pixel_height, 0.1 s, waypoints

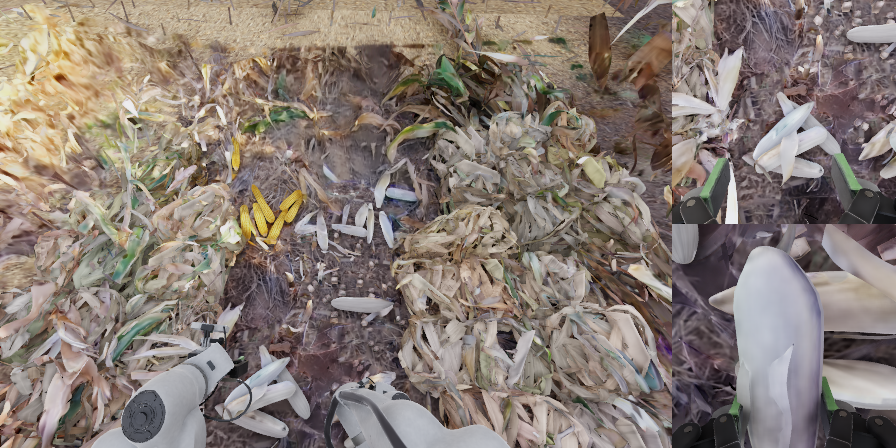R 93 1260 115, -24 97 -1, 82 21 54, 60. L -293 865 219, 1 88 47, 100 2 -6, 90. Camera 1547, 0 79 61, 100 0 0

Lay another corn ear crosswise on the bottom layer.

R363422268499500500460
